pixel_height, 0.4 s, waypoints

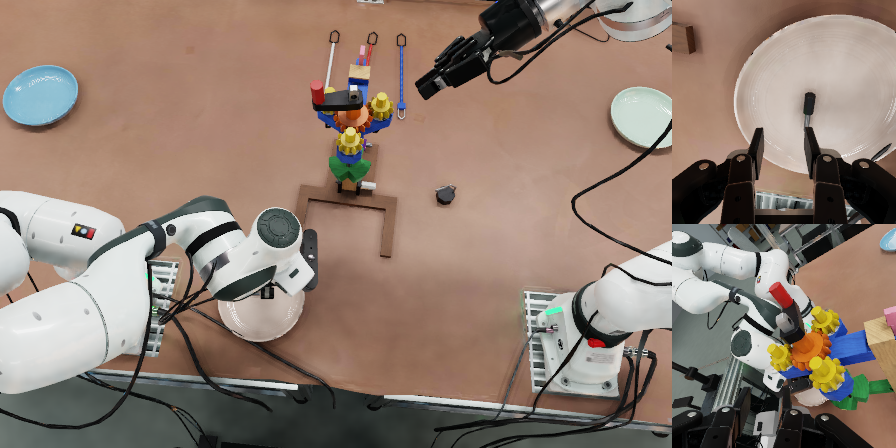R 146 618 491, -77 52 -37, 1 60 80, 31. L -145 1067 329, -19 98 8, 3 9 -100, 37. Camera 1153, 1 92 39, 100 -1 0

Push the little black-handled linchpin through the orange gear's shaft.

R426087535500500500499 L269285077491502499499
